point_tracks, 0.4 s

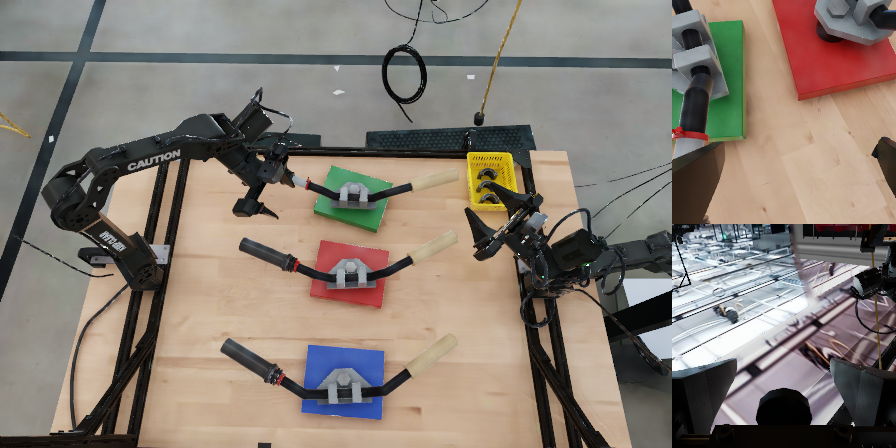R 291 -48 885, -68 -73 9, -71 61 -35, 80. L -119 -54 988, 57 54 62, -39 84 -37, 79. Camera 1036, -1 -41 -91
0: (525.6, 244.3, 0.874)
1: (497.0, 185.3, 0.903)
2: (467.1, 215.1, 0.868)
10: (244.7, 166.0, 0.914)
11: (272.5, 218.3, 0.969)
12: (292.0, 181.6, 1.006)

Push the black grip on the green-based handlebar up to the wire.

0: (525.6, 244.4, 0.874)
1: (497.0, 185.4, 0.903)
2: (467.1, 215.1, 0.868)
10: (235.2, 130.4, 0.962)
11: (264.0, 181.6, 1.016)
12: (282.3, 147.1, 1.052)
